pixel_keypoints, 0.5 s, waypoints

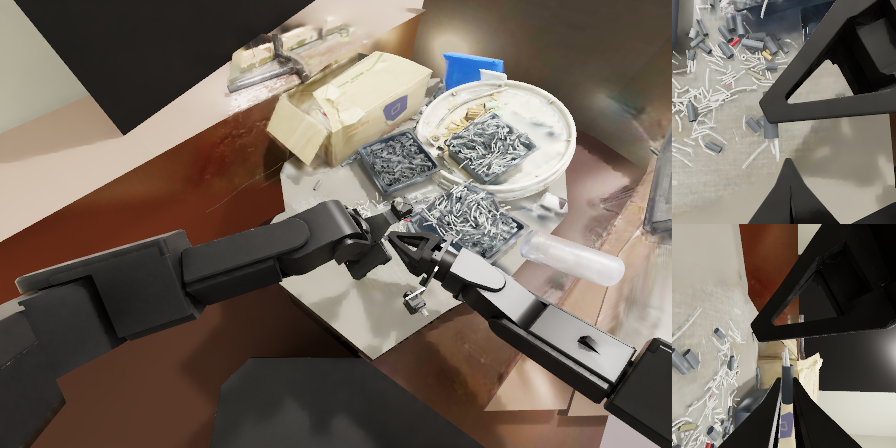R 109 26 556, -80 -47 36, -3 -57 -82, 8. L 67 54 552, 41 27 87, 47 76 -46, 0. Base. Camera 602, 0 -50 -86

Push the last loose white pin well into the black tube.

R619572500557526496559516505 L515520502541550502535537502
